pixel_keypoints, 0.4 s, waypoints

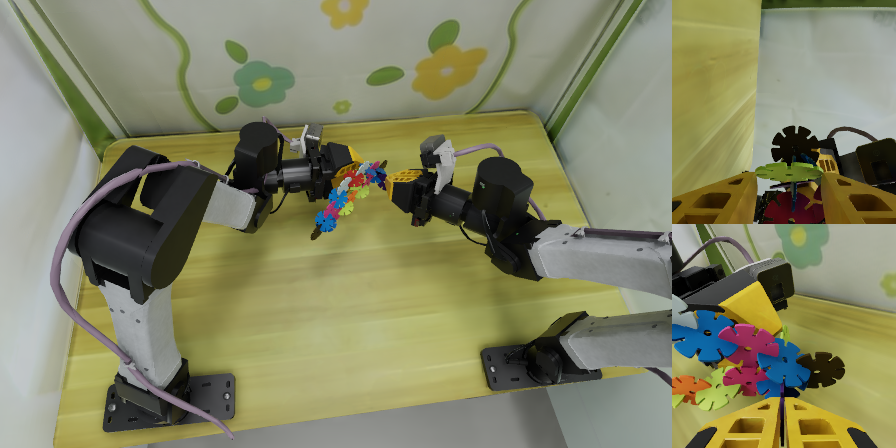R 97 -73 690, -81 -38 44, 59 -51 63, 1. L 35 -97 715, 97 -12 22, 12 -56 -82, 31. Camera 726, 5 -44 -90

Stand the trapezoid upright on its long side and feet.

R621475500553440502558434497 L453429494522404496518430491
